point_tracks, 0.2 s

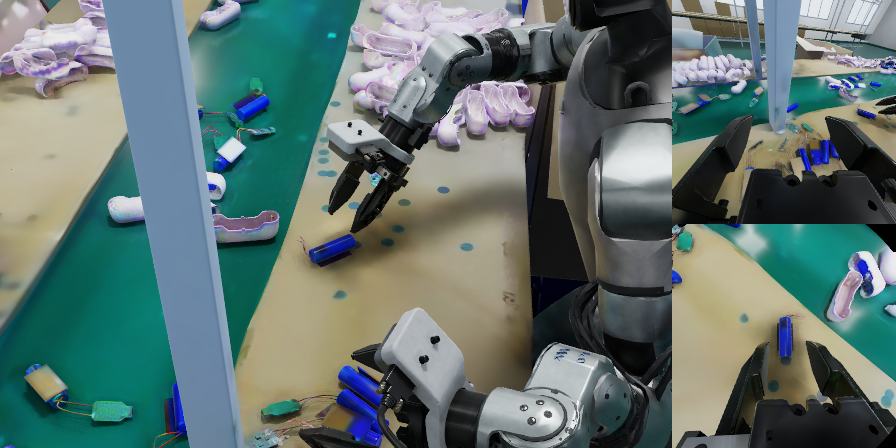R 13 -10 1122, -54 82 16, -55 -50 67, 41. L 3 137 735, -83 -9 56, 49 -59 64, 82. Camera 721, 0 -80 -60
0: (400.7, 133.4, 1.102)
1: (360.3, 228.0, 1.101)
2: (332.8, 203.8, 1.142)
10: (475.9, 426.2, 0.668)
11: (369.4, 351.4, 0.768)
12: (307.1, 441.8, 0.703)

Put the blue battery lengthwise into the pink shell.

0: (400.1, 133.2, 1.104)
1: (360.1, 227.9, 1.103)
2: (331.9, 203.2, 1.145)
10: (476.0, 426.2, 0.668)
11: (369.4, 351.6, 0.767)
12: (307.2, 442.0, 0.702)
